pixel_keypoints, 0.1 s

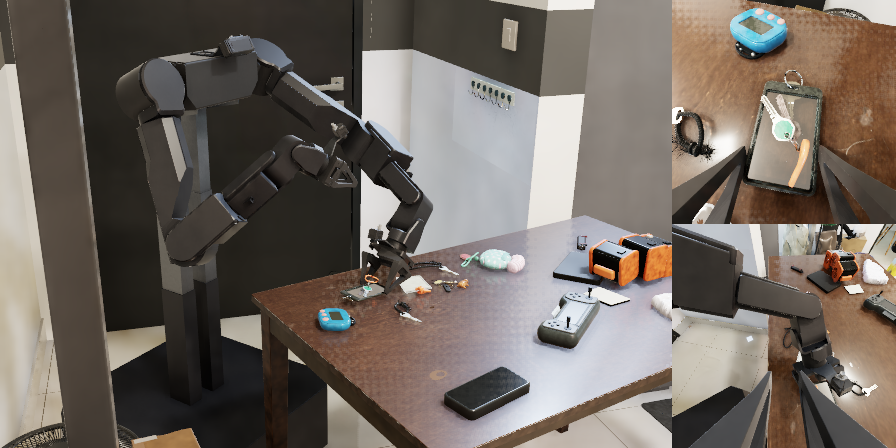R 33 -101 1874, 75 38 54, 45 30 -84, 26. L 93 144 1876, -47 84 -26, -74 -22 64, 70. Camera 802, 0 -94 -34

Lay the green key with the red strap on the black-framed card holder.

R475404500509432502519441498 L560533503520588506554607501
